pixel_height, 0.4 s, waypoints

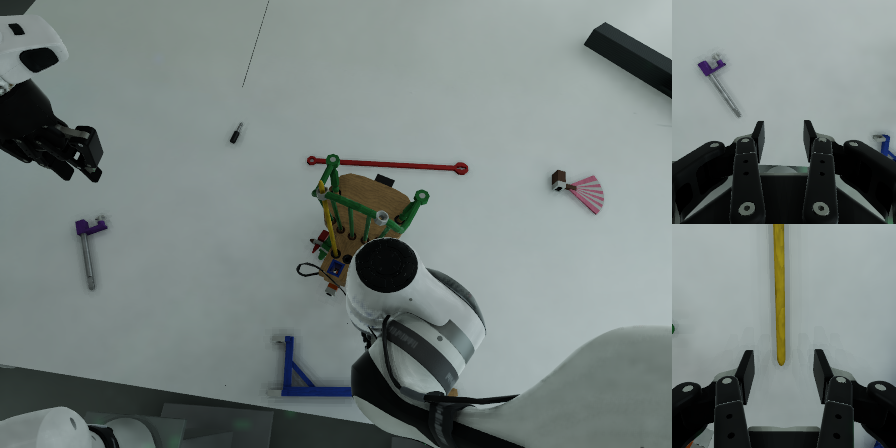R 68 725 144, 3 100 1, 8 1 -100, 50. L -370 444 306, 0 100 0, 100 0 -9, 40. Camera 756, 1 89 45, 100 -1 0

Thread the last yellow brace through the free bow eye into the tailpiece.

R361326013499499503501 L080172312500500500499
